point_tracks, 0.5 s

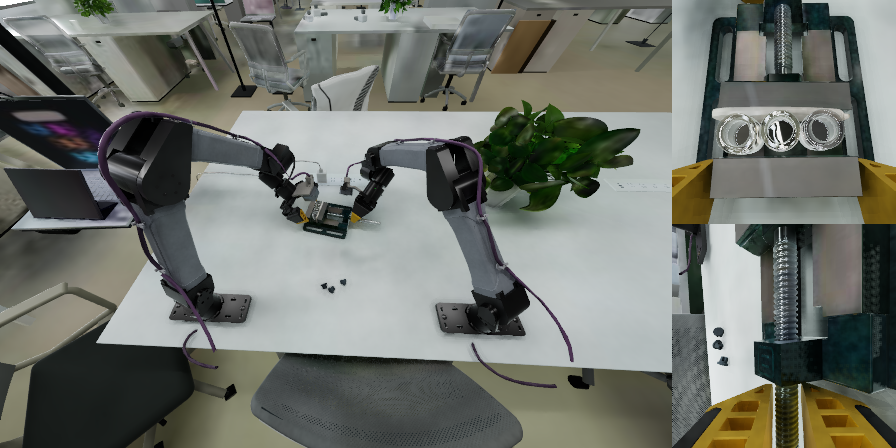R 61 -17 636, -56 82 15, 17 -7 98, 13. L -91 -50 655, 63 55 54, -25 81 -53, 80. Camera 554, -2 -55 -83
0: (375.0, 188.9, 0.617)
1: (353.7, 219.0, 0.619)
2: (354.4, 218.7, 0.652)
10: (282.9, 186.9, 0.590)
11: (305.1, 221.1, 0.628)
12: (314.4, 199.1, 0.681)

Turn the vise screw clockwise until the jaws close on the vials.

0: (376.2, 189.0, 0.616)
1: (355.5, 219.8, 0.610)
2: (356.3, 219.2, 0.657)
10: (282.9, 186.9, 0.590)
11: (305.5, 219.9, 0.631)
12: (314.0, 200.1, 0.679)
